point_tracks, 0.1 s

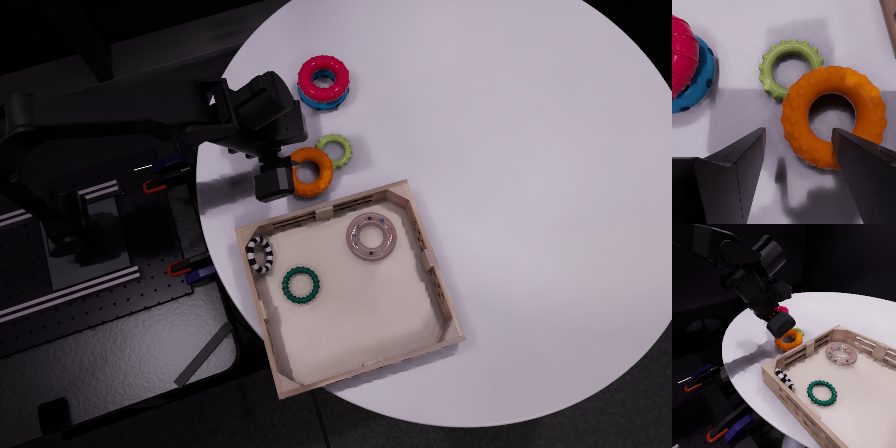R -75 -124 920, 48 8 87, 17 97 -18, 45. Camera 899, 0 -30 -95
0: (246.7, 134.3, 0.815)
1: (288.3, 132.1, 0.926)
2: (294.3, 168.4, 0.914)

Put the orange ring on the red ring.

0: (255.1, 137.9, 0.836)
1: (295.2, 134.6, 0.946)
2: (301.5, 170.1, 0.935)
